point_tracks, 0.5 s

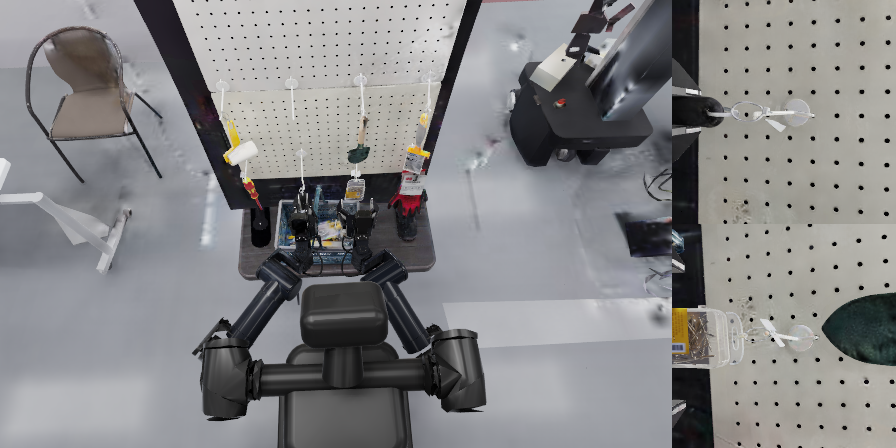R 65 -74 1248, -4 -83 56, 100 -2 5, 89. L -105 -78 1253, -4 -86 51, 100 -5 1, 21. Camera 1400, -2 -46 -89
0: (359.2, 232.3, 1.181)
1: (339.4, 201.0, 1.246)
2: (373.3, 200.6, 1.251)
10: (303.2, 232.1, 1.192)
11: (309.6, 199.3, 1.253)
12: (296.8, 199.9, 1.253)

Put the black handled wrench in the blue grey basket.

0: (359.2, 232.3, 1.181)
1: (339.6, 201.0, 1.246)
2: (373.3, 200.5, 1.251)
10: (301.4, 232.6, 1.196)
11: (304.2, 201.2, 1.263)
12: (298.1, 201.7, 1.263)
